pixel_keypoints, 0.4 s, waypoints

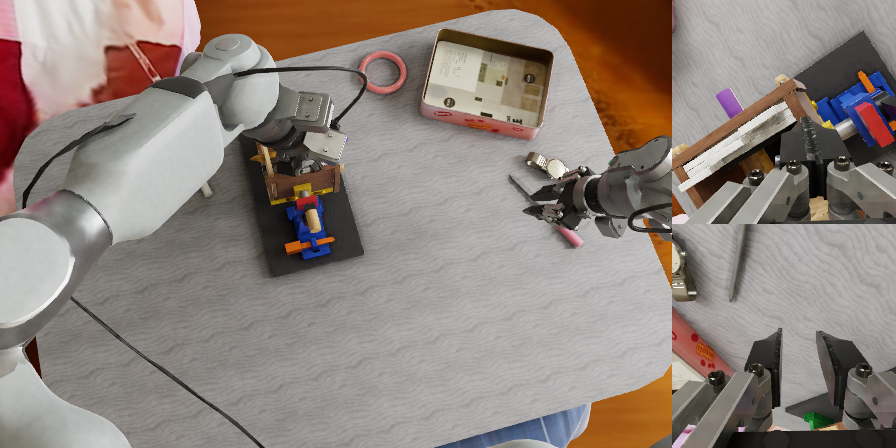R 297 -30 1197, -40 6 91, -50 82 -27, 25. L -29 -84 1153, 26 24 94, -24 95 -18, 0. Camera 1254, 0 -33 -95

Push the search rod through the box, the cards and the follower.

R778491505732476506714512506 L454375502478427502481408502
